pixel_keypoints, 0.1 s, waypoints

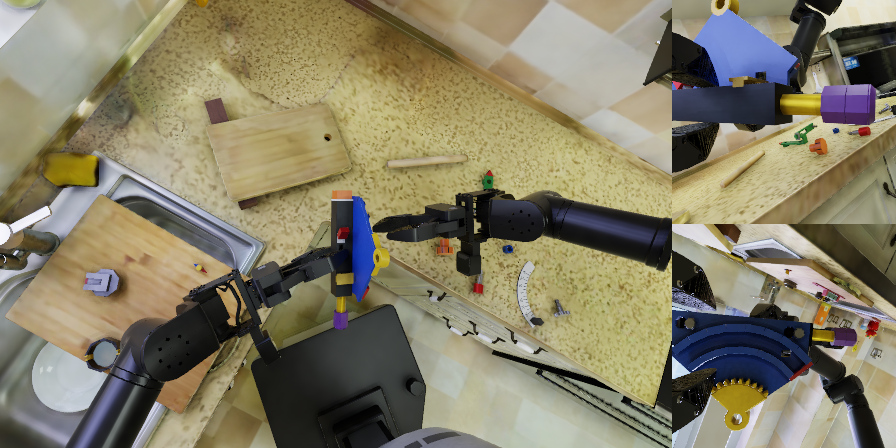R 88 16 646, -94 17 -29, 32 18 -93, 58. L 7 52 639, 89 -38 26, -32 -9 94, 32. Camera 799, 14 -19 -97

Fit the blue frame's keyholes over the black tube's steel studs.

R603496498543508484554515524 L444581497501541480505544528
